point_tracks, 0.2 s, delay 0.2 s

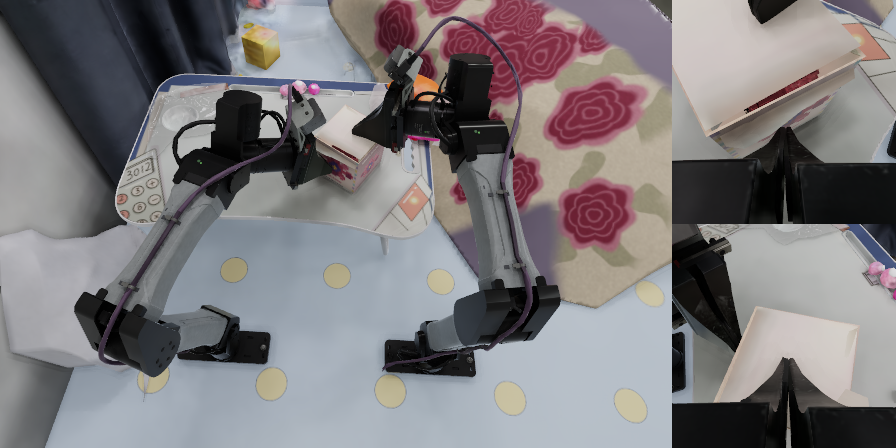R 42 -172 692, -93 -19 31, 34 -78 53, 0. L -18 -108 728, 87 -12 47, 39 76 -52, 0. Camera 638, 2 -49 -87
0: (426.2, 136.5, 0.656)
1: (357.5, 131.8, 0.687)
2: (360.9, 124.6, 0.698)
10: (265.8, 170.8, 0.671)
11: (328.7, 170.7, 0.723)
12: (324.7, 163.4, 0.733)

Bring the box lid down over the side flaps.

0: (421.5, 139.6, 0.658)
1: (352.2, 136.6, 0.683)
2: (354.9, 128.5, 0.692)
10: (265.8, 170.8, 0.671)
11: (328.7, 170.6, 0.723)
12: (324.7, 163.3, 0.733)
